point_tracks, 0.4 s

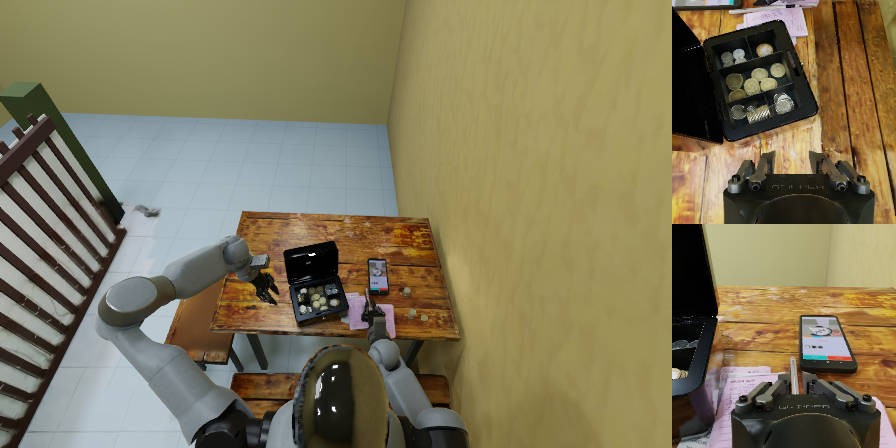R 136 312 1358, -6 -41 91, 100 -2 5, 15. L -220 276 1233, 36 63 69, -5 75 -66, 41. Camera 1252, 3 -66 -75
0: (374.0, 319.8, 1.249)
1: (365.0, 300.3, 1.357)
2: (373.5, 300.0, 1.359)
10: (260.3, 281.8, 1.150)
11: (275.5, 305.9, 1.212)
12: (278.3, 291.2, 1.253)

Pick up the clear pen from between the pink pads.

0: (373.7, 319.7, 1.252)
1: (364.8, 300.4, 1.360)
2: (373.2, 300.1, 1.362)
10: (261.2, 281.4, 1.150)
11: (276.1, 305.4, 1.212)
12: (278.9, 291.0, 1.252)
